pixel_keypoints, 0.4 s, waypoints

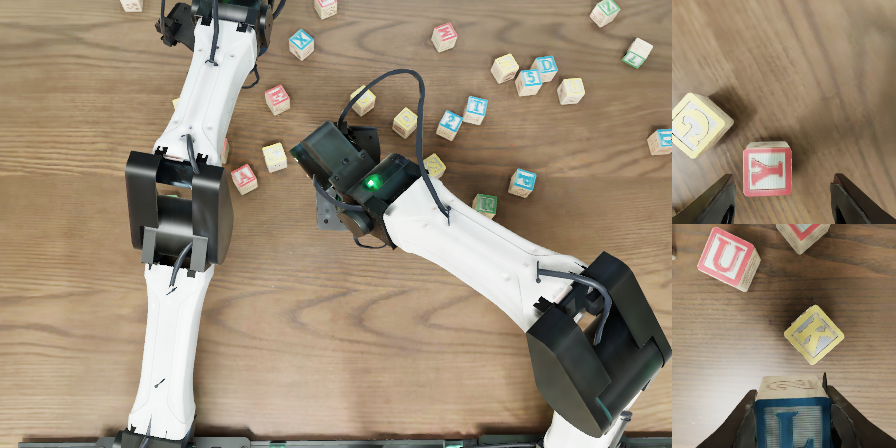R 21 -32 872, -7 -4 100, 100 -2 7, 30. L -182 -227 945, -39 3 92, 49 -84 23, 45. Camera 900, 3 -32 -95

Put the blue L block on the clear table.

R519567462492544465516545466 L399246503393253503368306502
